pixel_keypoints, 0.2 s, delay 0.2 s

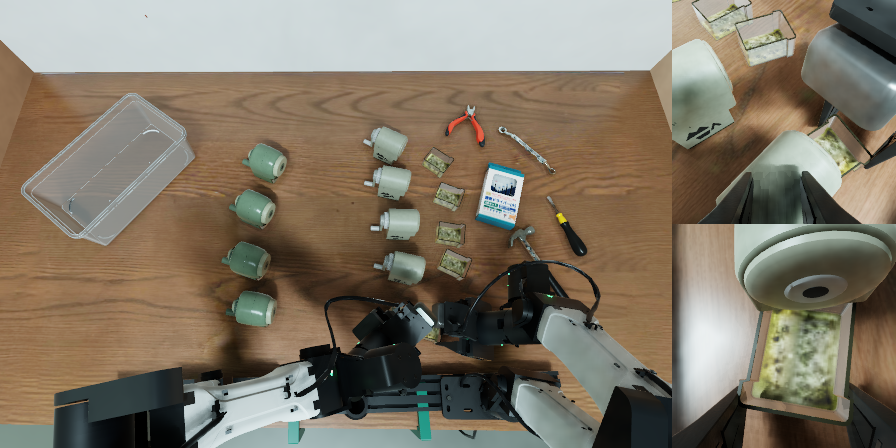R 207 209 742, -62 26 75, 11 -91 41, 47. L 126 174 685, 58 -27 77, 66 71 -25, 24. Camera 795, -1 -35 -94

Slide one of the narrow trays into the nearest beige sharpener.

R660640504605674506602630498 L530701526569668530551637531
